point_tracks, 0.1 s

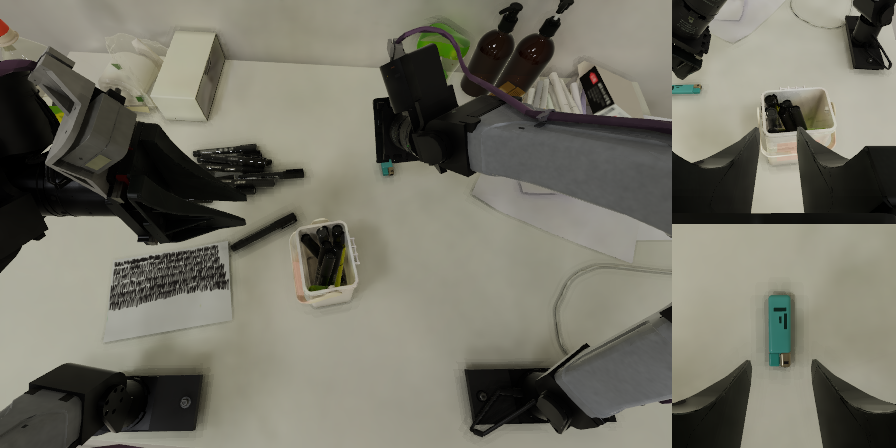R 108 -144 586, -7 -36 93, 99 -11 3, 45. L -113 -20 350, 99 0 16, 7 90 -43, 28. Camera 564, 1 -39 -92
0: (413.7, 156.2, 0.474)
1: (377.1, 148.0, 0.585)
2: (411.6, 144.2, 0.587)
10: (114.3, 204.4, 0.331)
11: (232.3, 225.4, 0.340)
12: (235.4, 187.5, 0.360)

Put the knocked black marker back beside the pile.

0: (417.9, 147.5, 0.458)
1: (378.6, 137.1, 0.566)
2: (414.9, 133.9, 0.569)
10: (114.4, 204.5, 0.331)
11: (232.3, 225.4, 0.340)
12: (235.4, 187.7, 0.360)
